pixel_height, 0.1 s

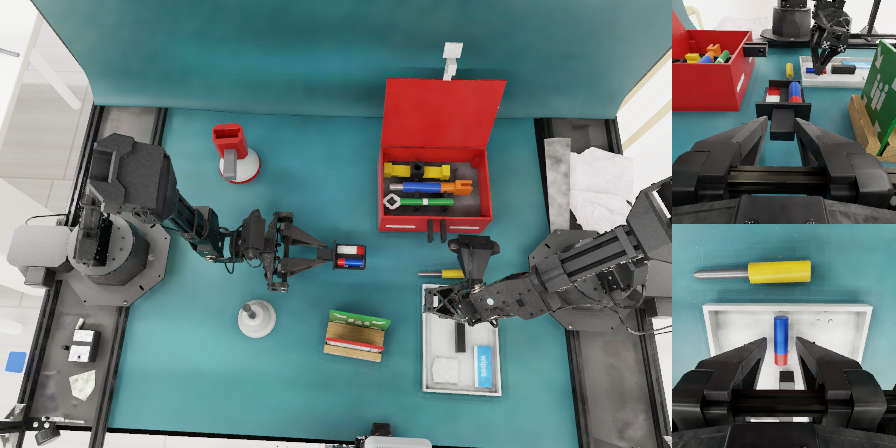R 240 966 181, 2 99 17, 100 -1 -6, 27. L -30 918 270, 99 11 -3, -4 1 -100, 21. Camera 988, 0 94 34, 100 0 0

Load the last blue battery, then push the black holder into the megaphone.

R457305018500501500501 L321254071500500500484
